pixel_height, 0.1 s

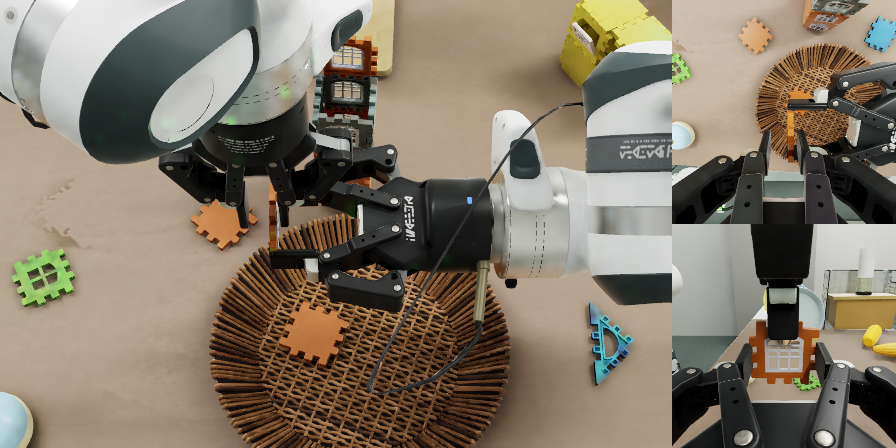R -44 681 396, -100 0 -1, -1 0 100, 54. L -56 651 394, 0 100 1, 100 0 2, 28. Camera 867, 0 86 51, 100 0 0

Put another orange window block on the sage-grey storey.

R282228185500500500460 L266211212500500500501
